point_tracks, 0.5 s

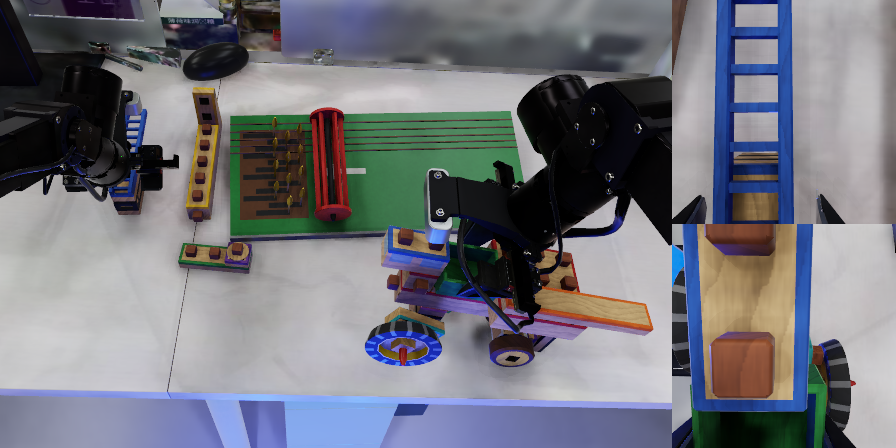R 139 48 623, -46 52 72, 6 -79 61, 52. L -296 -67 830, -7 9 99, 100 -2 7, 53. Camera 700, 5 -57 -82
0: (547.1, 207.4, 0.537)
1: (468.9, 298.1, 0.601)
2: (464.1, 241.6, 0.645)
10: (98.7, 160.0, 0.711)
11: (152.9, 176.3, 0.833)
12: (100.3, 177.0, 0.828)

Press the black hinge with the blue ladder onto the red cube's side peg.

0: (547.0, 207.4, 0.537)
1: (467.5, 281.1, 0.614)
2: (465.4, 256.8, 0.633)
10: (101.6, 164.8, 0.725)
11: (155.4, 179.0, 0.846)
12: (103.4, 180.0, 0.842)
